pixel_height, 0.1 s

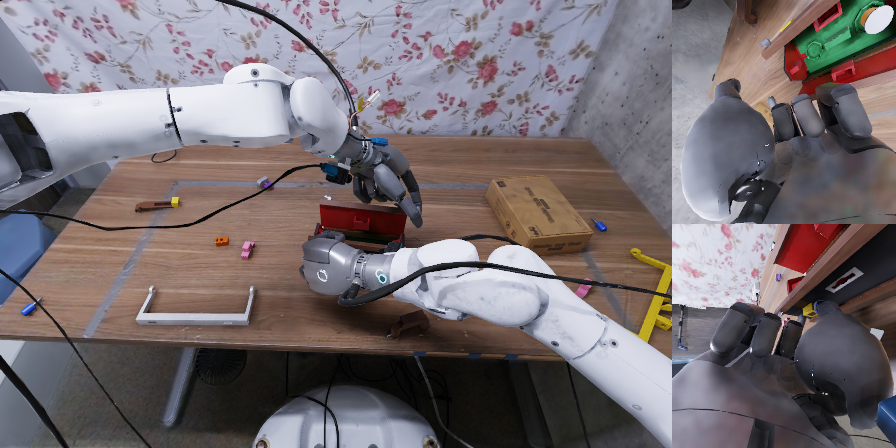R -22 526 405, -3 54 84, 99 11 -4, 20, tips -38 -146 234, -38 -175 234, -13 -138 139, 5 -143 129, 24 -149 124. L 133 435 423, 38 74 -55, 19 53 83, 51, tips -61 138 227, -61 198 227, -25 148 130, -6 153 123, 13 163 111. Camera 617, -1 73 69, 100 1 0

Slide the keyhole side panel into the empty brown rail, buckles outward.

R328259090499500500521t496509503i497490503r500500500 L413218182500500500502t500500500i500499500
